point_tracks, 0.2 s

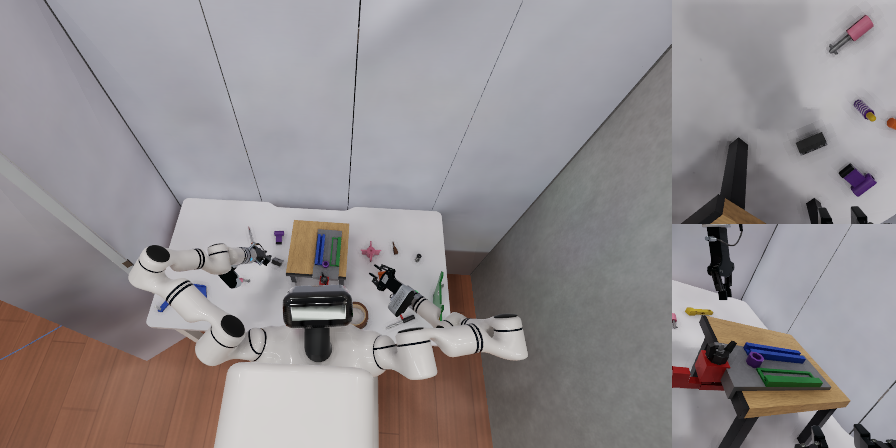R 143 171 1330, -63 -44 64, 50 -86 -9, 28. L -266 119 1413, 26 7 96, -72 -65 24, 19. Camera 1465, 0 -48 -88
0: (400.4, 289.8, 1.254)
1: (372.3, 277.0, 1.333)
2: (379.0, 265.8, 1.328)
10: (251.4, 255.3, 1.298)
11: (263.0, 251.6, 1.418)
12: (269.9, 258.5, 1.408)

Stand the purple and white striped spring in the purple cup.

10: (239.0, 258.9, 1.322)
11: (248.1, 254.6, 1.443)
12: (257.0, 258.9, 1.436)
